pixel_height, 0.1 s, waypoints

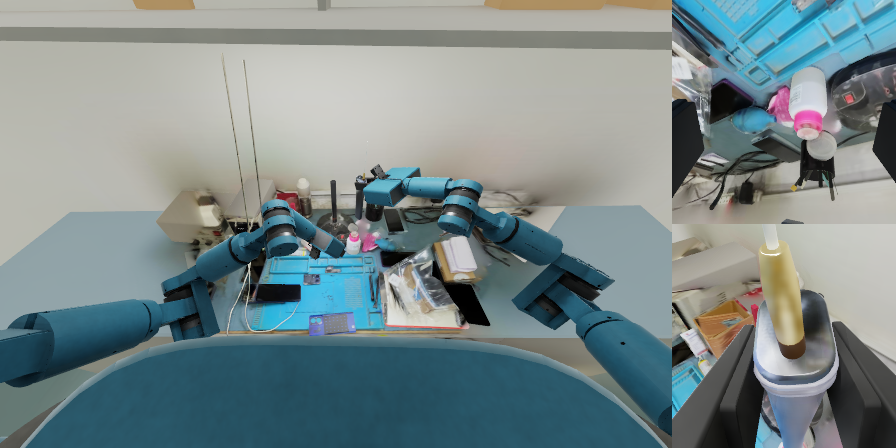R 75 429 559, -65 42 63, 69 0 72, 23. L -17 585 437, 37 87 33, -77 8 64, 71. Base. Head 0 48. Camera 782, -1 74 68, 100 1 0

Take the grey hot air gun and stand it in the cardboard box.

R362184354501500500491 L309275174472505530501 B500500500 E500499
